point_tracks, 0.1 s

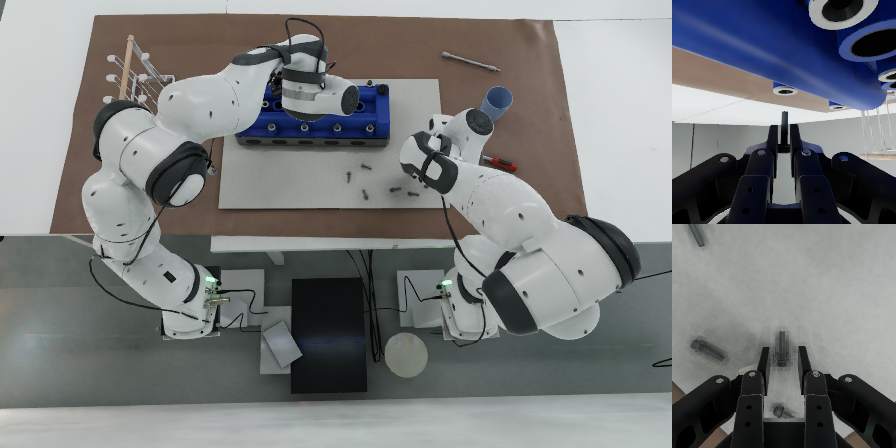R 234 -163 1210, -24 18 95, 68 -67 30, 27. L -177 -436 1185, -63 -42 66, -69 69 -22, 12. Camera 1149, 0 -29 -96
0: (432.8, 155.8, 1.096)
1: (409.2, 174.4, 1.203)
2: (419.0, 164.5, 1.217)
10: (298.6, 83.0, 1.106)
11: (271.4, 78.5, 1.181)
12: (279.4, 71.8, 1.189)

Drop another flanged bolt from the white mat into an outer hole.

0: (431.4, 157.1, 1.105)
1: (407.7, 176.1, 1.211)
2: (417.4, 166.4, 1.226)
10: (298.6, 82.9, 1.106)
11: (273.0, 77.2, 1.183)
12: (277.9, 73.1, 1.187)
